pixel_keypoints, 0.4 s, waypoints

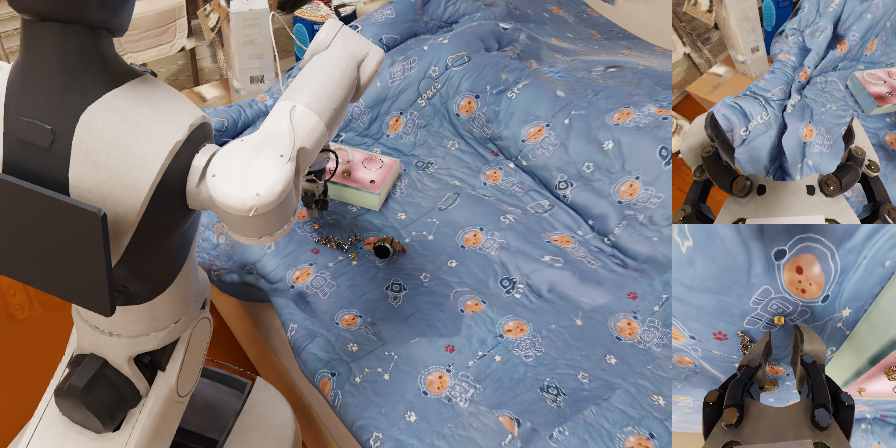R -49 -27 1511, 1 73 68, 25 -66 71, 20. L -376 -265 1516, 52 -37 77, 85 33 -41, 126. Camera 1041, 0 -74 -67

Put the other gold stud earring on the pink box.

R478442512477510510483490513
